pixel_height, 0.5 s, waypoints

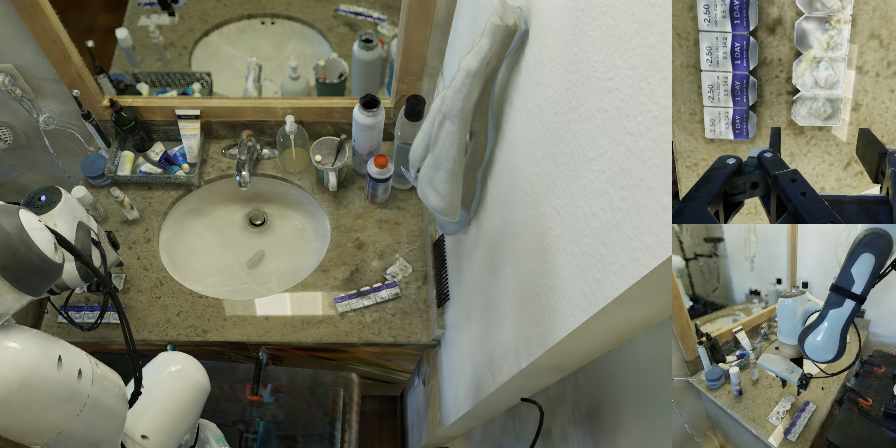R -501 1135 455, 0 100 -1, -1 1 100, 58. Camera 1186, 0 89 46, 100 1 0

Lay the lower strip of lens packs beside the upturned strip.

R211279063502486500501
